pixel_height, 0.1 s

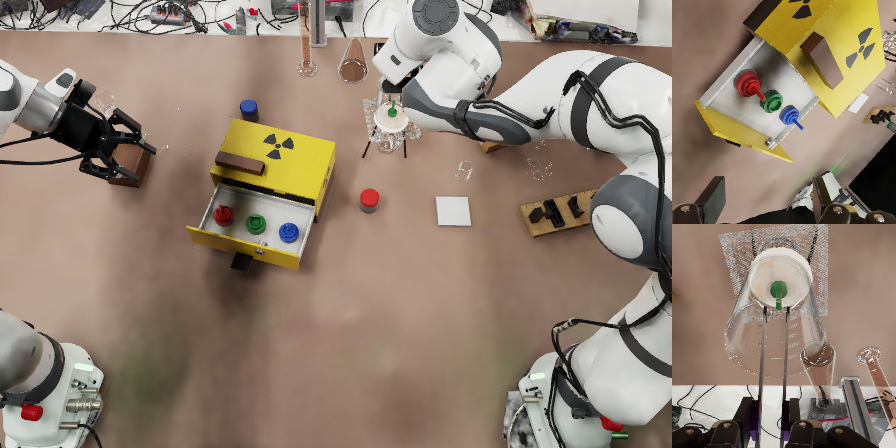R 161 869 819, 0 84 55, -100 0 0, 29. L -362 912 575, 75 64 -15, 61 -59 53, 65. Camera 1184, 2 90 44, 100 -2 0

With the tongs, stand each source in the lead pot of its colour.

R401060314500499500499 L144164272500500500499
